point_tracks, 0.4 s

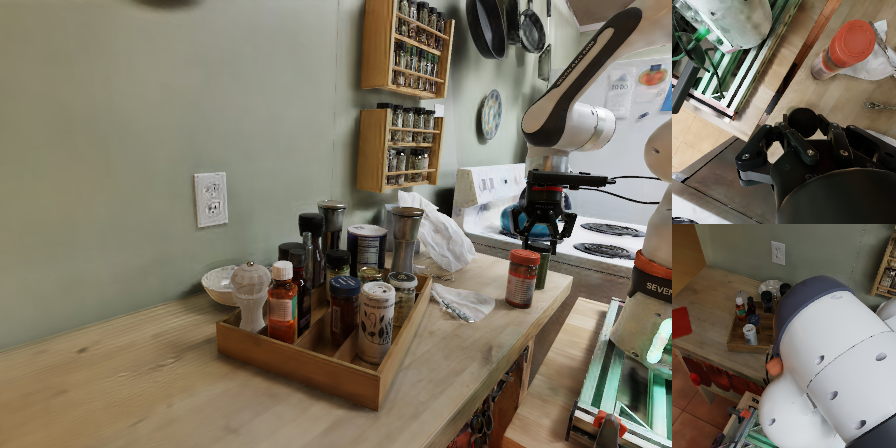R 483 63 799, -10 100 -2, -97 -9 22, 56. Camera 327, 3 -97 -24
0: (542.9, 200.3, 0.801)
1: (556.4, 252.0, 0.791)
2: (521.3, 248.6, 0.807)

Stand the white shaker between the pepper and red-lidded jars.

0: (544.0, 189.0, 0.799)
1: (560.3, 241.0, 0.787)
2: (519.5, 237.2, 0.806)
